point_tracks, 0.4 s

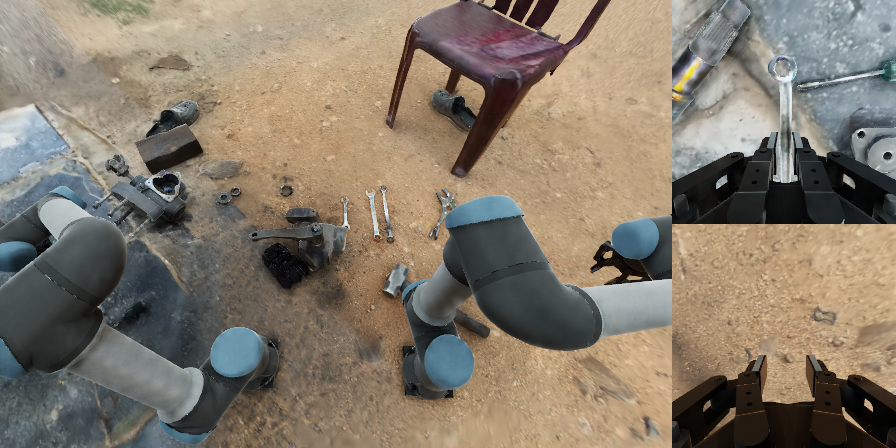R 719 137 877, -3 51 86, 54 74 -41, 36. L -850 129 992, -2 50 87, -19 -85 48, 12. Camera 1072, 2 -50 -87
0: (641.6, 256.2, 0.773)
1: (595.2, 266.8, 0.888)
2: (613.6, 283.5, 0.865)
10: (23.9, 249.4, 0.888)
11: (56.9, 261.6, 1.000)
12: (54.5, 271.3, 0.985)

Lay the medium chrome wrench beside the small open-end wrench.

0: (641.6, 256.2, 0.773)
1: (595.2, 266.8, 0.888)
2: (613.6, 283.6, 0.865)
10: (26.3, 241.5, 0.865)
11: (59.3, 256.7, 0.974)
12: (57.8, 262.8, 0.964)
